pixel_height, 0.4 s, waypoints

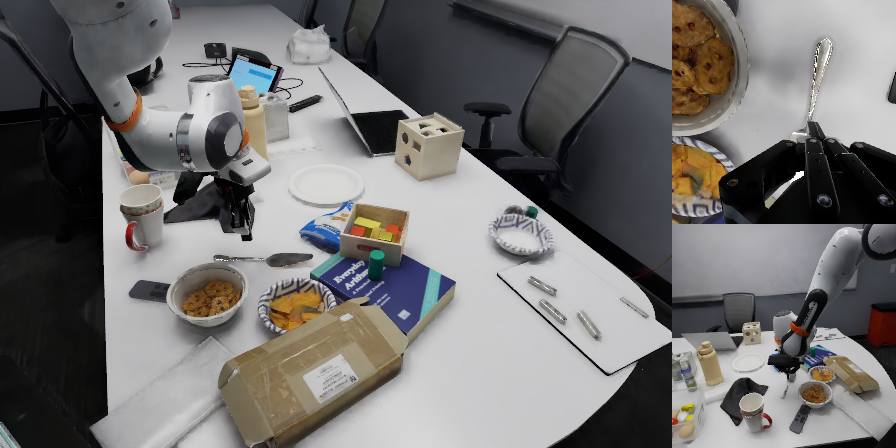R -177 576 731, 8 100 2, -9 -1 100, 1. Camera 655, 2 59 80, 100 -3 0

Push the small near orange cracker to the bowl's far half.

R287269091500435498499
